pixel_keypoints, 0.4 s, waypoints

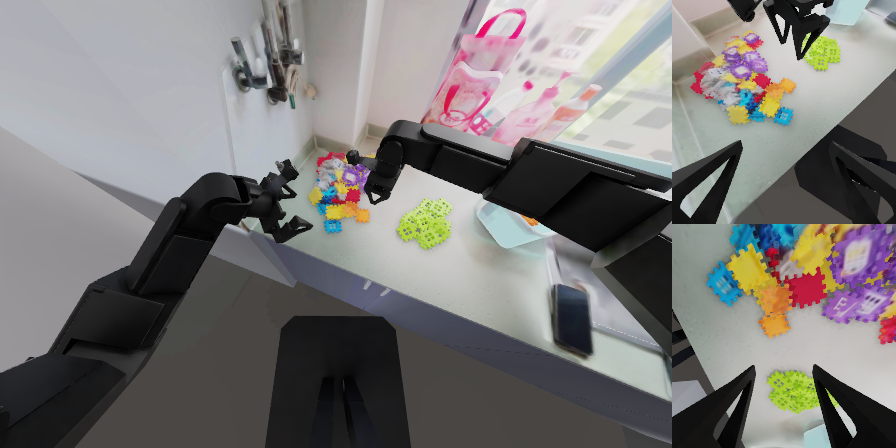R 119 -88 537, -5 49 87, 45 -77 46, 65. L -86 -33 446, 63 7 78, 46 77 -44, 99. Base. Camera 531, 1 -51 -86

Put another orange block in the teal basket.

R527414566516477549525443555 L415467500 B500500502
